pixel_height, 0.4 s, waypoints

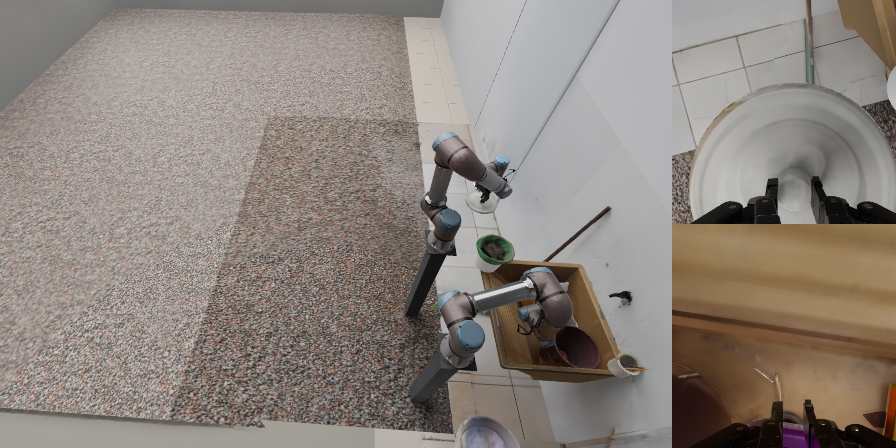R 1202 2009 754, 21 98 -3, -7 4 100, 19. L 885 1549 1366, 0 100 0, -33 0 -95, 29. Camera 2095, 0 80 61, 100 0 0

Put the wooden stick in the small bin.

R536331039500504500500 L483199546500500500471
